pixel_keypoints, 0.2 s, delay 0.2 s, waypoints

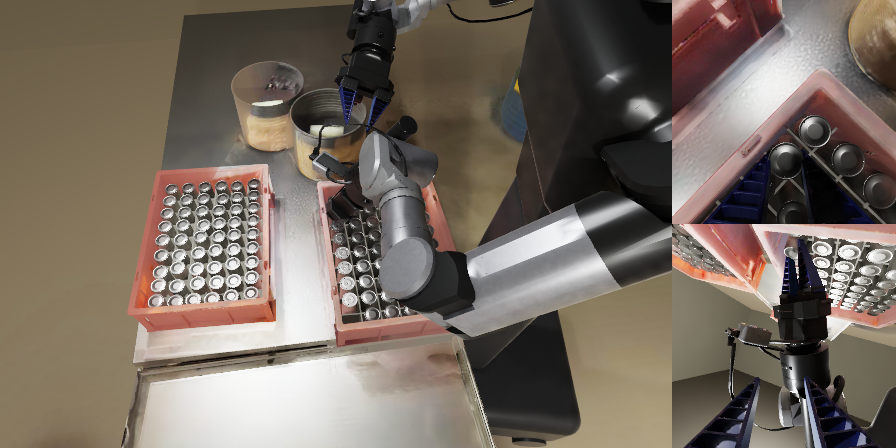R 45 -205 851, -23 96 -18, 94 26 20, 44. L -1 -28 945, -40 25 88, 60 -65 46, 29. Camera 860, 0 -57 -82

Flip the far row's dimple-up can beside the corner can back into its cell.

R534275500506344499537360500 L524426436502452436496460450
